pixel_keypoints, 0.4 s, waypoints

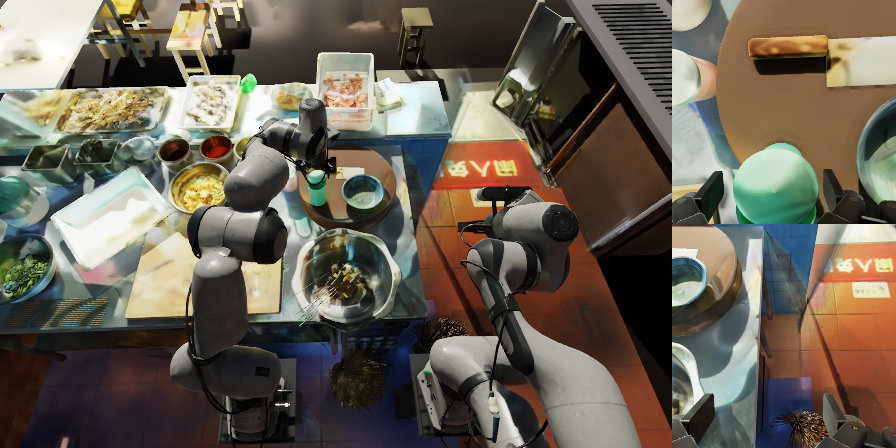R 399 9 983, -2 3 100, 100 0 2, 89. L -71 -179 1315, 0 48 88, 100 5 -3, 84. Camera 1249, 0 -50 -87

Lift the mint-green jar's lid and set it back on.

L480398498494431497470429497
